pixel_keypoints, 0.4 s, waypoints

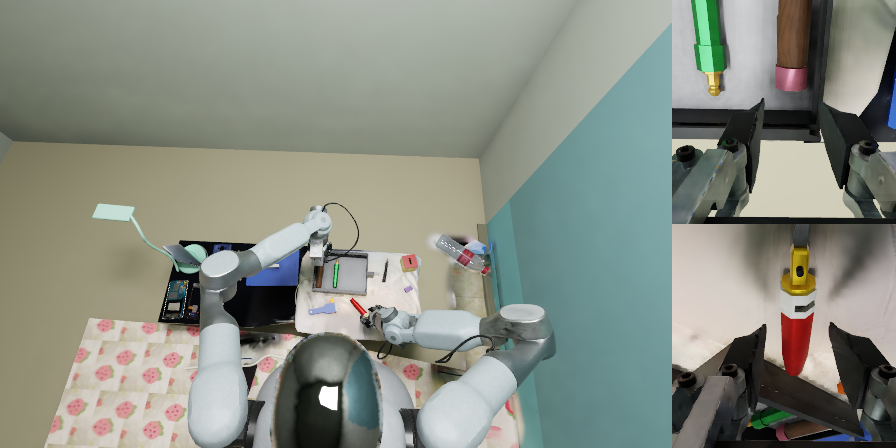R 114 347 1318, -26 11 96, -75 60 -28, 39. L -60 132 1379, 1 43 90, -100 -7 4, 33. Camera 1376, -1 -43 -90

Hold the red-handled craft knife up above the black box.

R539638517534622517521641515 L484532494478548494494550494
